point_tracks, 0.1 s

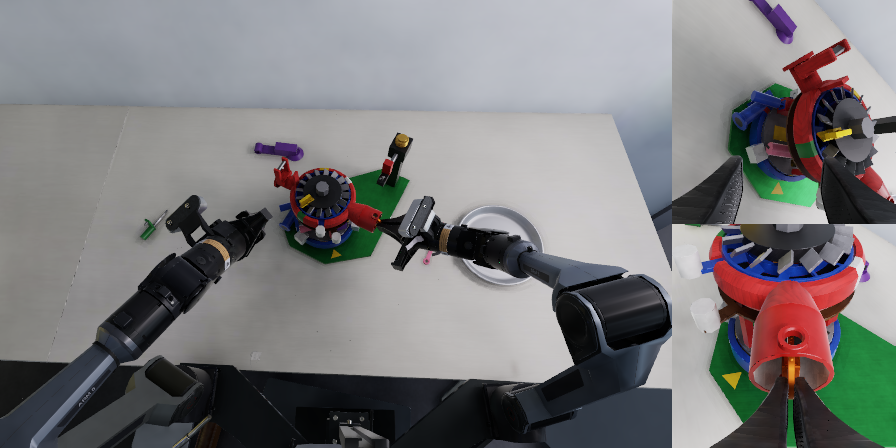R 99 3 814, -76 -17 62, 47 -81 35, 3. L -154 4 707, 23 -33 92, 76 -54 -38, 43. Camera 871, 0 -42 -91
0: (437.5, 236.8, 0.740)
1: (381.5, 230.2, 0.810)
2: (386.2, 221.2, 0.818)
10: (216.3, 252.8, 0.597)
11: (262.2, 216.8, 0.695)
12: (238.4, 235.7, 0.719)

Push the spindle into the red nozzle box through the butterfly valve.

0: (437.6, 236.7, 0.740)
1: (381.9, 229.6, 0.811)
2: (386.0, 221.7, 0.818)
10: (196.3, 229.8, 0.629)
11: (233.7, 204.4, 0.739)
12: (220.7, 230.5, 0.752)
